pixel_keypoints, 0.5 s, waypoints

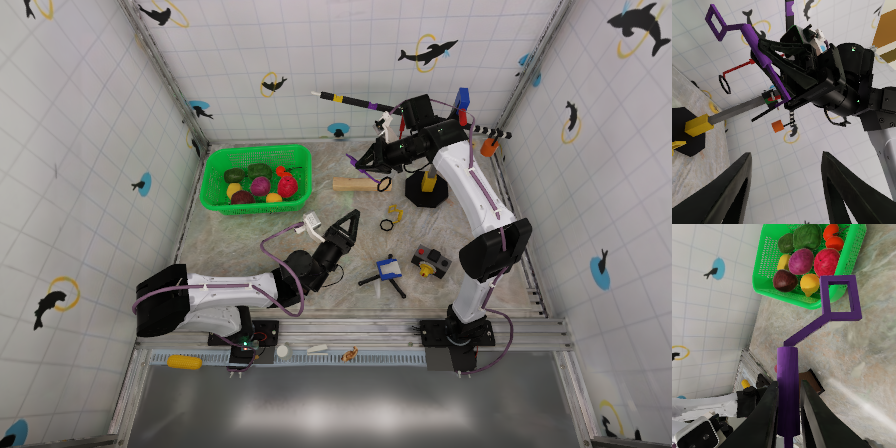R 65 -150 807, -79 18 59, 61 11 78, 12. L 41 -18 752, 55 -80 24, 18 -17 -97, 42. Camera 945, -4 -50 -87

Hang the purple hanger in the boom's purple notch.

R584396484537419487541424473 L524571471541491461541503473
